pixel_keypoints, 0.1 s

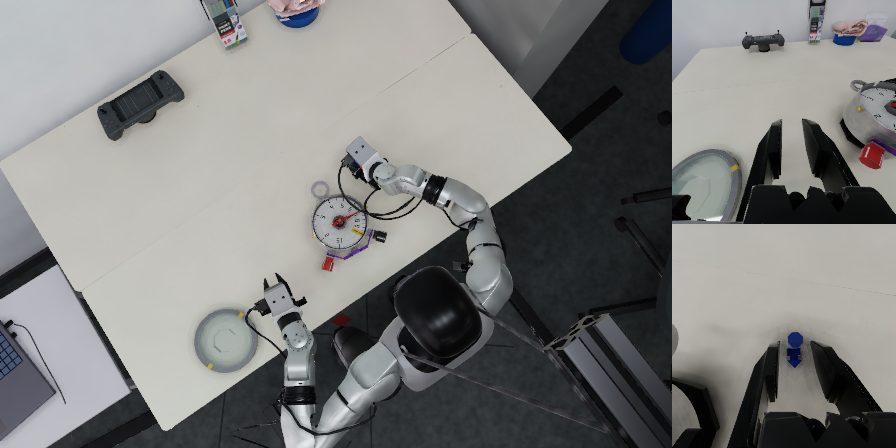R 47 -156 1462, -47 -35 81, 71 -69 12, 31. L -138 123 1306, -38 -72 58, 91 -42 7, 20. Camera 1440, -1 -20 -98

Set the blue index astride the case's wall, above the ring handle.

R543424504509416504526392504 L456651500445579500430589500
